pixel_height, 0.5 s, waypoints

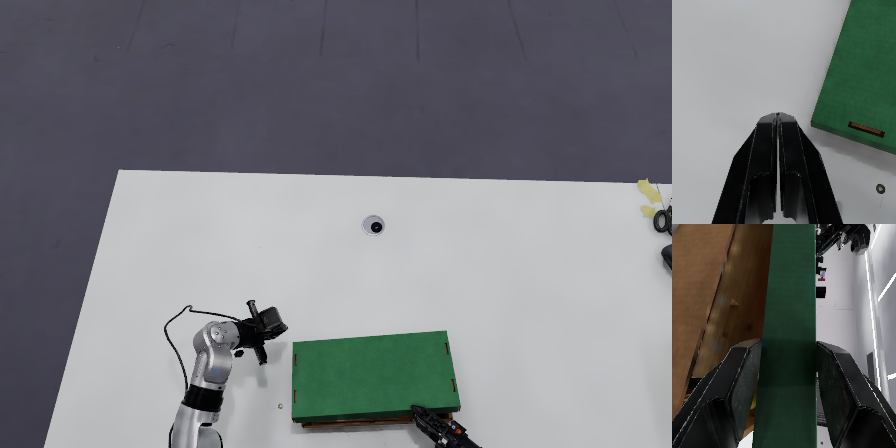R 135 1030 111, -75 18 64, -8 -98 18, 32. L -127 1031 275, 62 73 29, 42 1 -91, 0. Camera 1137, -2 89 45, 100 2 0

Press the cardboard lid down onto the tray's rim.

R422419100499501500468 L313331067493514513500
